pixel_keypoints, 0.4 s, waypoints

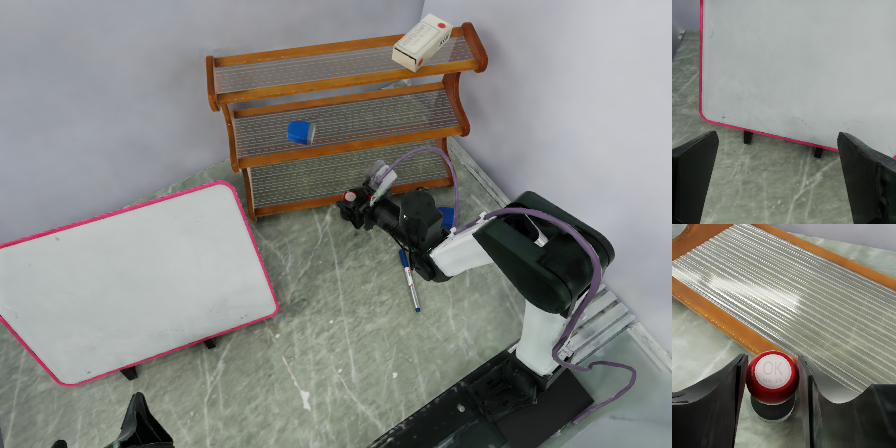R 26 -59 798, -73 -55 40, 67 -67 31, 36. L -281 240 430, -51 -70 49, 85 -50 16, 88. Camera 767, 0 -42 -91

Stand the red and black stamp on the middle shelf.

R555488364506437386522422378 L287909500
